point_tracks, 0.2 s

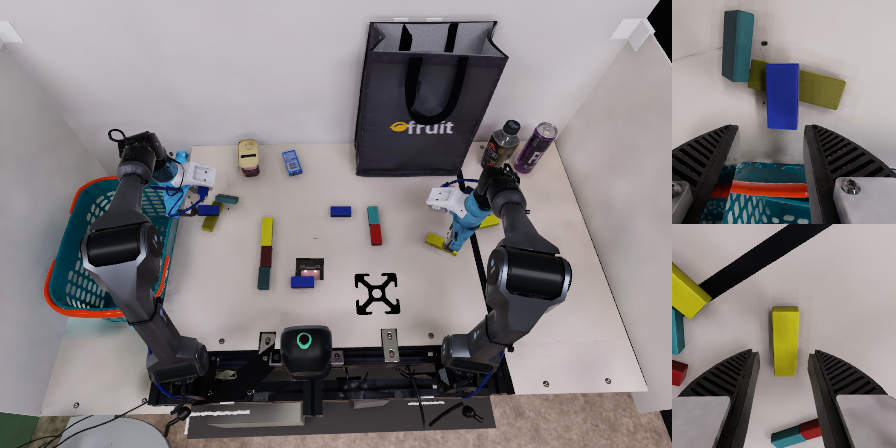R 285 31 993, -12 45 88, -45 77 -46, 42. L -356 -61 1012, 10 36 93, -3 93 -36, 43. Camera 931, 2 -49 -87
0: (472.0, 213.2, 0.888)
1: (455.4, 226.6, 1.008)
2: (447.4, 246.3, 0.979)
10: (171.5, 177.6, 0.901)
11: (192.5, 211.4, 1.001)
12: (196.4, 188.6, 1.024)

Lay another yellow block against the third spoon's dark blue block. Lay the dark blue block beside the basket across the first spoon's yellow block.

0: (468.3, 216.3, 0.901)
1: (452.3, 229.0, 1.021)
2: (444.5, 249.0, 0.992)
10: (171.4, 182.4, 0.912)
11: (192.2, 215.3, 1.013)
12: (196.0, 192.3, 1.035)
